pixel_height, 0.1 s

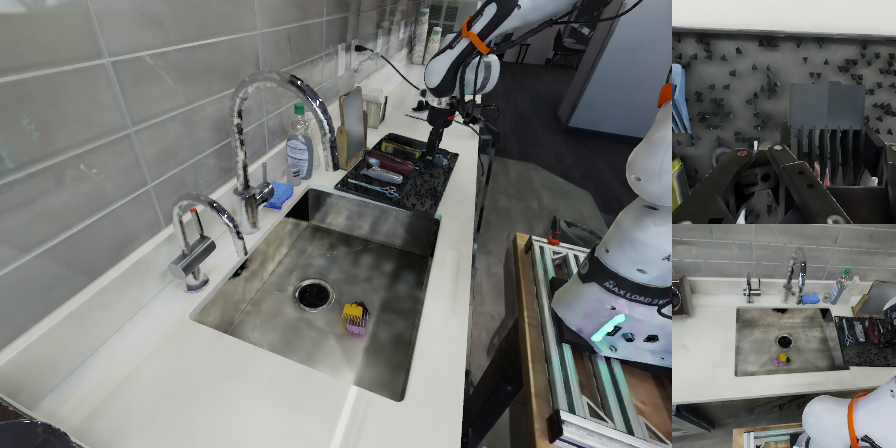R 317 438 934, 0 100 0, -41 0 -91, 52. Camera 688, 3 60 80, 100 -5 0

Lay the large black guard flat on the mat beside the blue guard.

R433156245499501499460
